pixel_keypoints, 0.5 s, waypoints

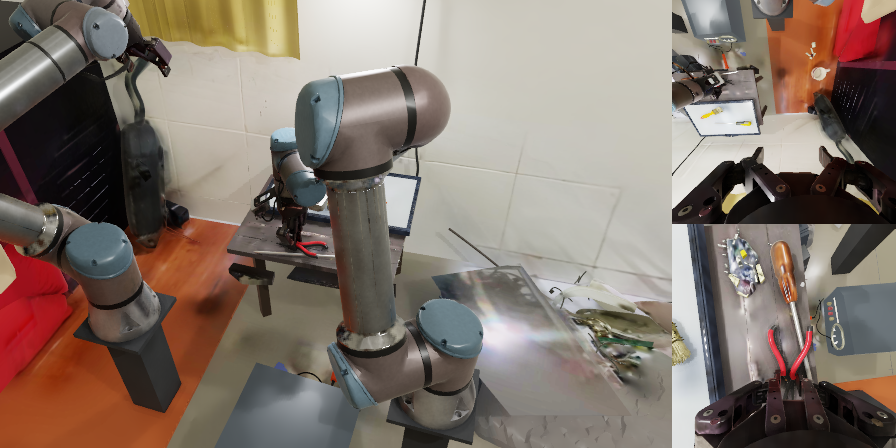R -108 47 1351, -1 76 65, -38 60 -70, 27. L -426 -350 1193, 14 38 91, -96 -18 22, 87. Camera 938, 0 -76 -65

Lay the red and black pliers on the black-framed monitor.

R453432474458486469455494482 L289217500294269501337277499
